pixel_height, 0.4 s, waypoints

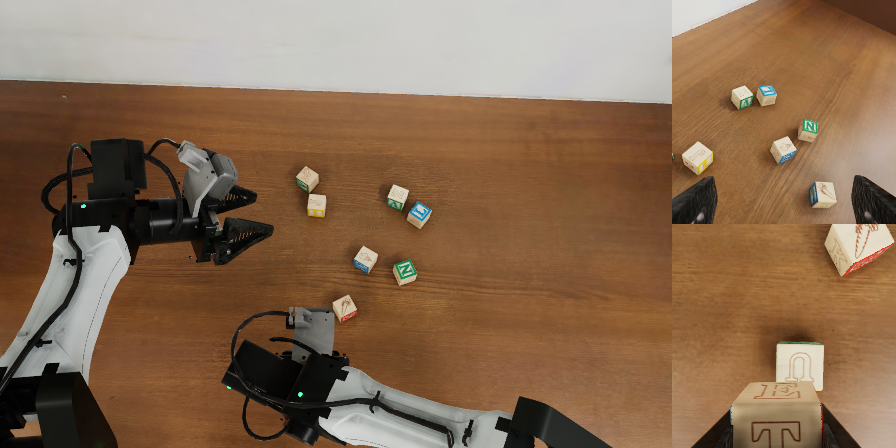R -30 825 165, -1 91 42, 100 2 -1, 31. L -104 681 339, 87 41 28, 41 -26 -87, 68. Camera 906, 1 90 43, 100 -1 0

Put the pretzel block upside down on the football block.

R319363071500502496487 L256214226500500500499
